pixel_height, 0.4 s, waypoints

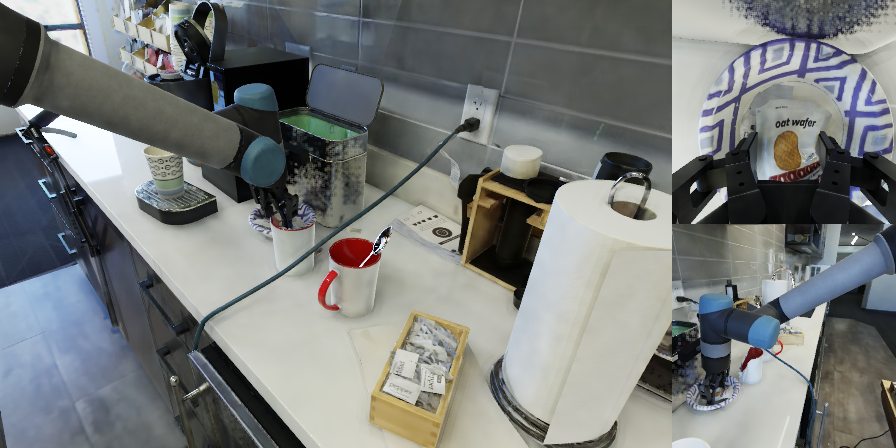R -121 502 844, 9 99 10, 75 0 -66, 50. Camera 528, 1 52 86, 100 -2 0

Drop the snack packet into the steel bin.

R270186114502508500460
